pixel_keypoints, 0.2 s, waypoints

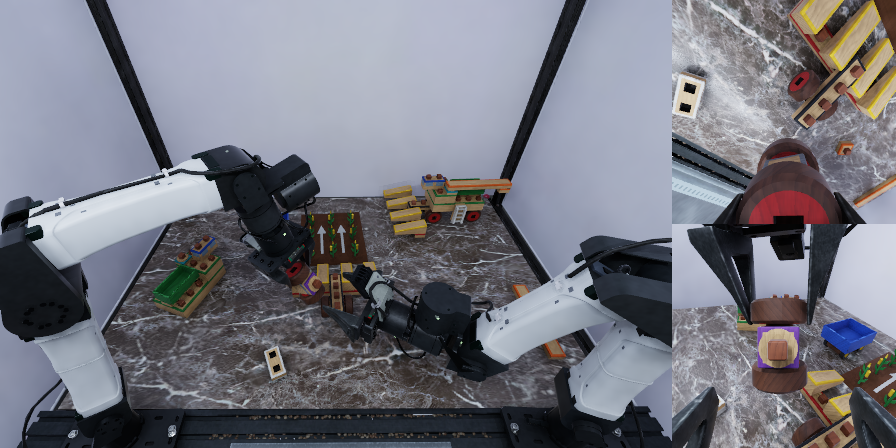R 5 127 568, -88 -32 36, 47 -67 57, 75. L -76 94 588, 25 67 69, 59 -68 44, 51. Camera 660, -1 -76 -65

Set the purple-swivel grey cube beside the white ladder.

R564644500489636497515571503 L436511500465563486455580516
